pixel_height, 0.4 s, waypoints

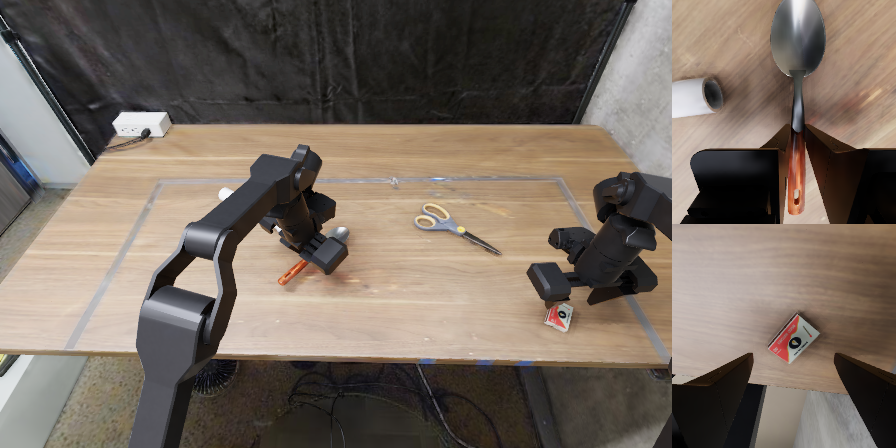R 404 576 344, -1 100 -3, 99 2 10, 75. L -62 596 468, 15 98 13, 74 -2 -67, 10. Camera 632, -1 73 68, 100 2 0

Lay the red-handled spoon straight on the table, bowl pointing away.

R571302056500500500501 L331261037500461503490
